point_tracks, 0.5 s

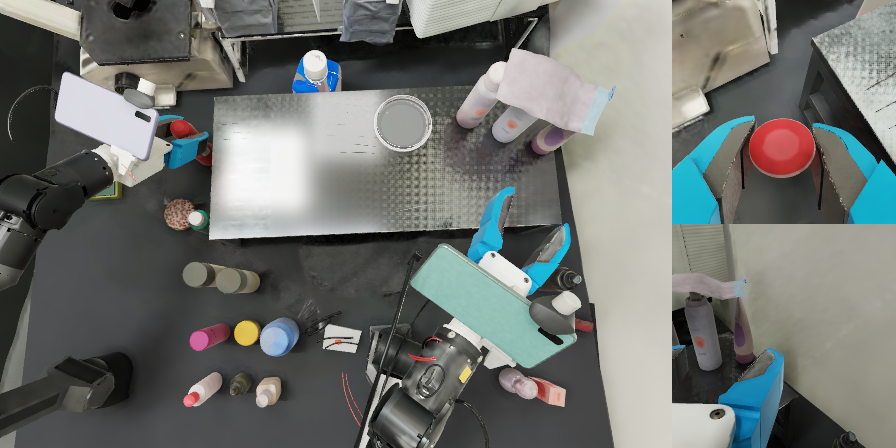R 268 -14 563, 60 -71 36, 78 61 -10, 74. L -268 -170 764, 29 -48 83, 90 43 -7, 42. Camera 855, -1 -15 -99
0: (491.3, 280.4, 0.520)
1: (504.1, 192.8, 0.568)
2: (561.1, 234.8, 0.558)
10: (147.6, 153.8, 0.664)
11: (205.6, 138.8, 0.762)
12: (176.5, 125.1, 0.766)

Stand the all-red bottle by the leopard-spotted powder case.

0: (491.3, 280.3, 0.520)
1: (504.1, 192.8, 0.568)
2: (561.2, 234.8, 0.558)
10: (146.0, 152.7, 0.659)
11: (202.6, 135.8, 0.756)
12: (177.5, 124.1, 0.759)
